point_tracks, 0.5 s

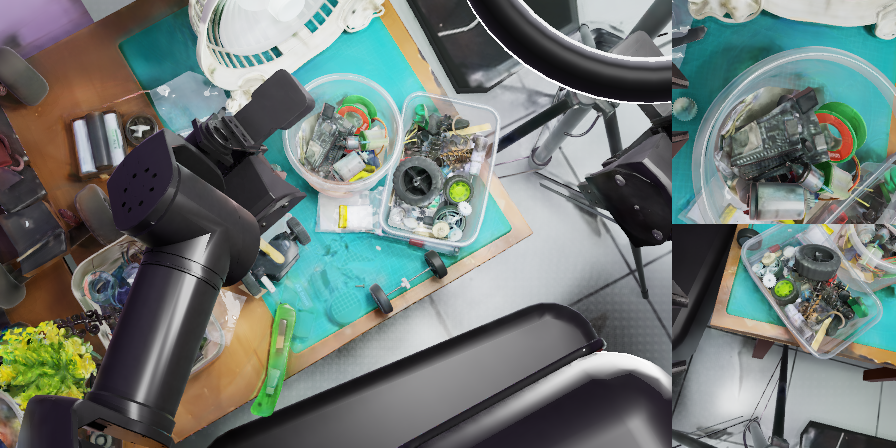R 283 -45 1113, -34 12 93, 72 -61 34, 33. L -83 -66 1227, 30 -7 95, 61 78 -14, 28. Camera 1246, 0 -18 -98
0: (677.1, 161.5, 1.001)
1: (588.1, 195.9, 1.104)
2: (619.8, 166.3, 1.122)
10: (222.5, 169.3, 1.113)
11: (276.8, 183.6, 1.223)
12: (252.1, 151.8, 1.230)

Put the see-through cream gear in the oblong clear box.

0: (676.8, 161.7, 1.001)
1: (587.8, 196.2, 1.104)
2: (619.9, 166.3, 1.122)
10: (221.3, 170.3, 1.113)
11: (275.1, 185.5, 1.224)
12: (250.1, 153.2, 1.231)
